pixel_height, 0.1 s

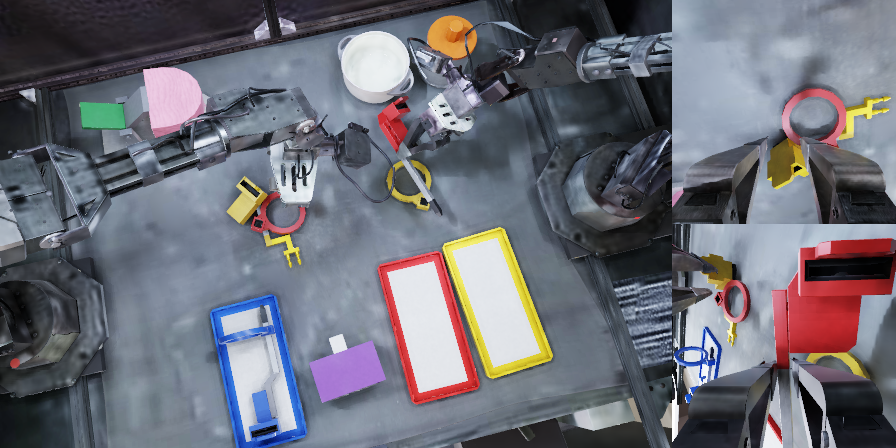R 105 811 325, -70 65 -29, 51 75 42, 9. L -88 819 279, -14 99 -6, 7 -5 -100, 27. Camera 887, 0 97 24, 100 1 0

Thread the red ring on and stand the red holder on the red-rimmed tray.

R404151077500500500491 L283183059499501502499
